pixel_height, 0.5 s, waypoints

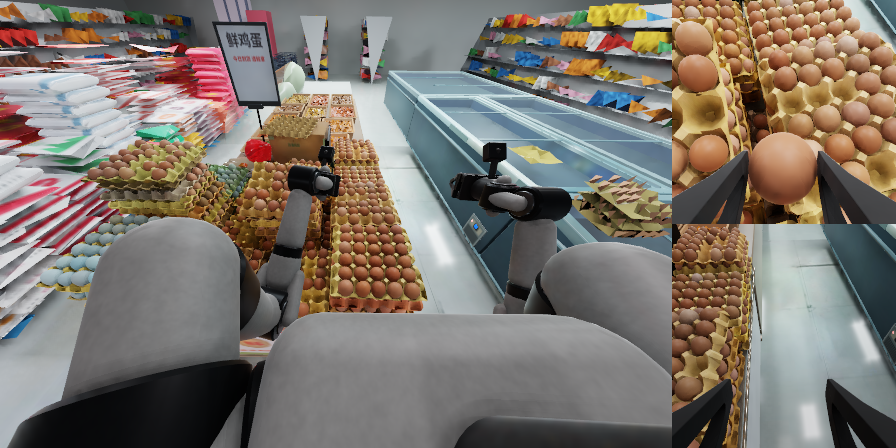R 384 317 482, 8 41 91, 100 0 -8, 59. L -21 378 556, 20 59 79, 97 0 -24, 44. Base. Camera 738, 0 72 70, 100 -1 0

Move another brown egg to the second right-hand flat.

R463183421500500500501 L362206276485499504495 B500500500
